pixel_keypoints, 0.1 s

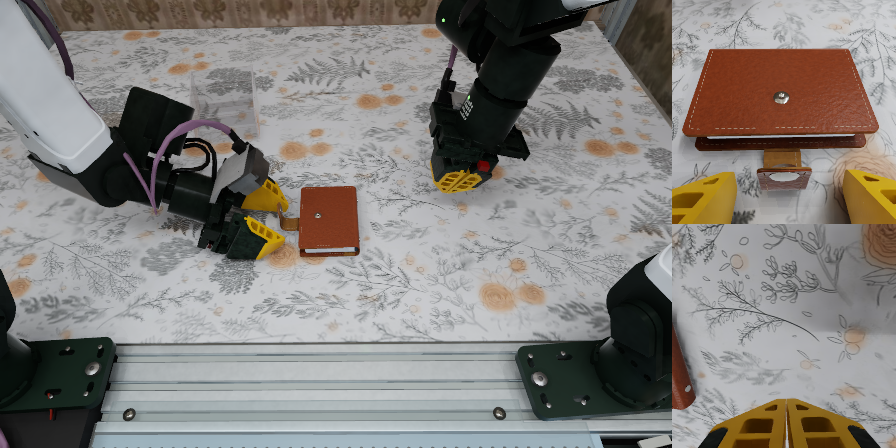R 137 -50 543, -21 62 75, 98 14 16, 0. L -77 -2 578, 90 29 33, 0 76 -65, 55. Camera 457, -2 -63 -77

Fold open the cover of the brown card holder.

R684302463626428471642431471 L351447497441523505445462499
